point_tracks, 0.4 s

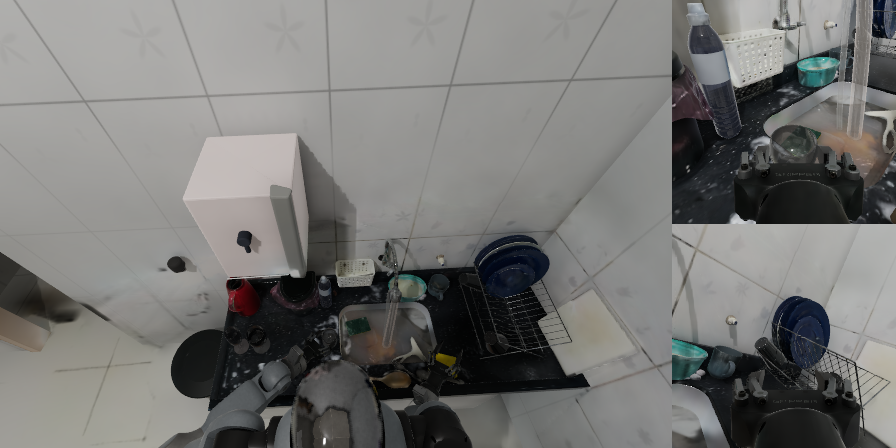R 432 455 1130, 60 -65 46, 72 18 -67, 70. L -24 460 1249, 61 -20 77, 73 51 -45, 63. Camera 1326, -2 -64 -77
0: (437.7, 374.7, 1.074)
1: (440.4, 340.9, 1.160)
2: (464.1, 351.9, 1.100)
10: (310.6, 351.0, 1.157)
11: (337.6, 342.6, 1.230)
12: (323.0, 329.0, 1.267)

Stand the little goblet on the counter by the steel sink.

0: (448.9, 363.1, 1.111)
1: (464.5, 337.6, 1.178)
2: (483.3, 356.4, 1.110)
10: (310.6, 351.4, 1.161)
11: (333.7, 339.4, 1.244)
12: (326.6, 332.7, 1.262)
